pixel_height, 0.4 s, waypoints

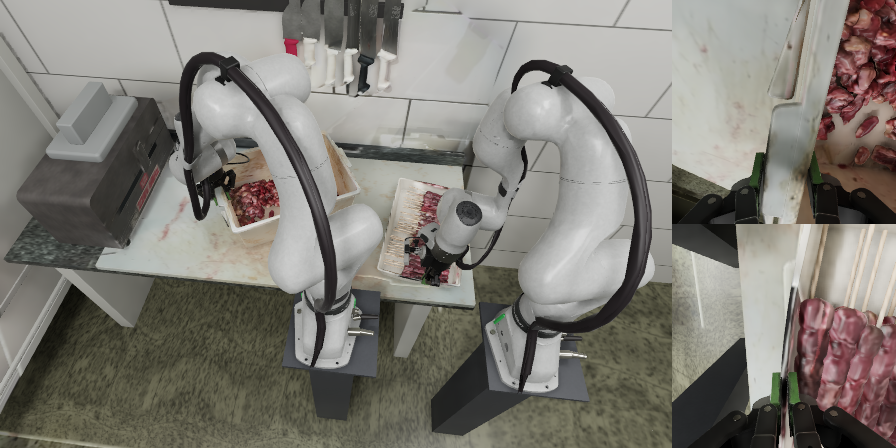R 292 1135 596, -14 99 -4, 9 5 99, 9. L -375 1033 843, 4 100 -3, 85 -2 52, 38. Camera 1189, 0 81 58, 100 -1 0

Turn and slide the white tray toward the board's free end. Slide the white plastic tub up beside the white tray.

R432269053507493499491 L226212143497491500462
